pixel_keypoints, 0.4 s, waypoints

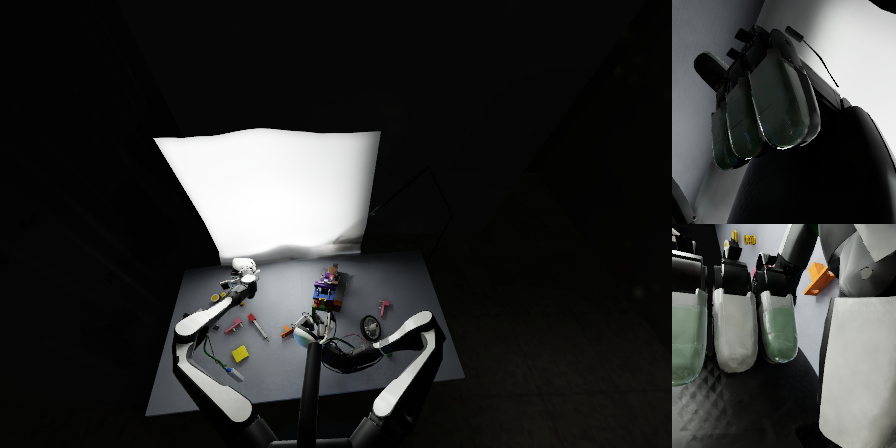R -92 369 1077, 1 7 100, 99 10 -1, 9, tips 44 87 62, 47 56 69, 19 76 -1, 32 72 -13, 47 73 -29. L -412 262 1244, -3 63 78, -40 -72 57, 35, tips 14 -101 67, 19 -43 74, 9 -76 -4, 27 -74 -14, 44 -77 -30. Camera 1200, 1 -63 -78

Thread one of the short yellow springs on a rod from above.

R474653500475638500479638500t500500500 L404566502409577504413595498t500501500i500499500
